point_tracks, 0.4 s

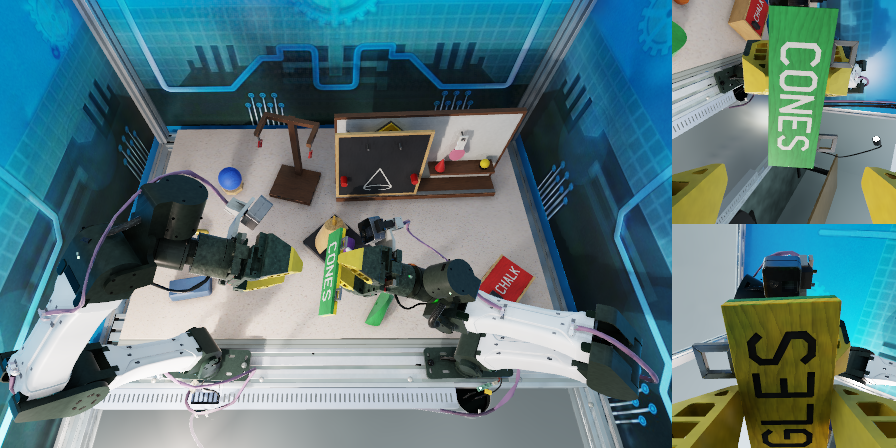R 4 63 607, -89 -27 -37, -45 30 84, 45. L -76 71 565, 89 25 38, 45 -32 -84, 74. Camera 961, -1 -50 -87
0: (399.9, 279.2, 0.652)
1: (347.9, 258.6, 0.580)
2: (329.7, 267.1, 0.634)
10: (203.3, 254.3, 0.519)
11: (296.8, 264.4, 0.526)
12: (275.6, 277.9, 0.605)

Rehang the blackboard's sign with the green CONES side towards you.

0: (398.1, 278.1, 0.653)
1: (343.5, 257.7, 0.587)
2: (328.9, 265.5, 0.633)
10: (203.3, 254.5, 0.520)
11: (296.9, 264.4, 0.526)
12: (275.6, 278.1, 0.605)
